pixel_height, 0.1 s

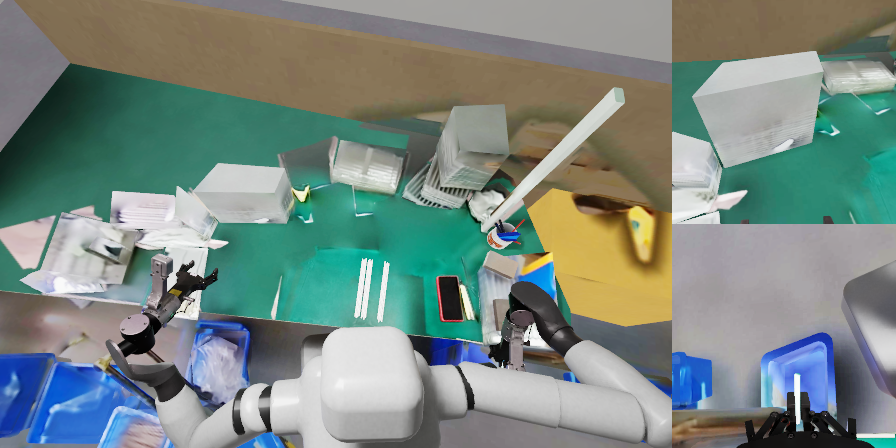R 489 1108 4, 7 83 -55, -94 23 23, 5. L -408 942 261, 25 58 78, 95 0 -31, 71. Camera 1227, -2 92 39, 100 2 0

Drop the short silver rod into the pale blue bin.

R509371106494486494495
